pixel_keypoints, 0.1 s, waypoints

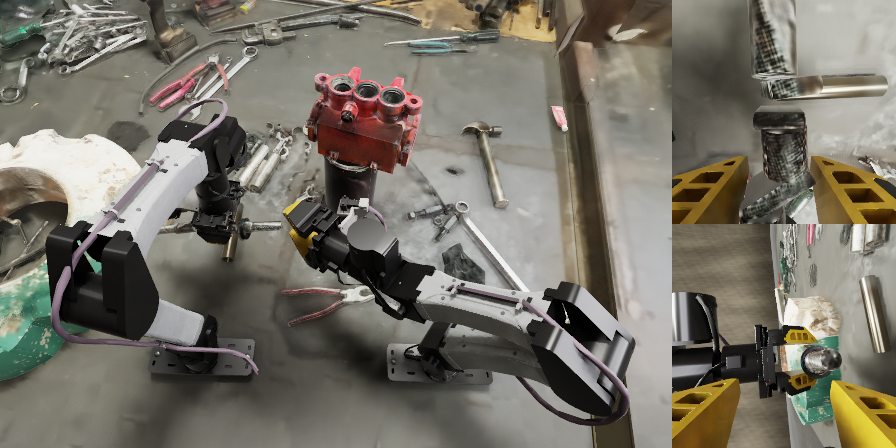R -77 -1 745, -79 -44 43, 10 61 79, 57. L -223 5 810, -11 50 86, 8 -85 51, 39. Camera 854, 0 -51 -86

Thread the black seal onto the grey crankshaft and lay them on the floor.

R534543480473476475479518483 L370494514379534500377547525
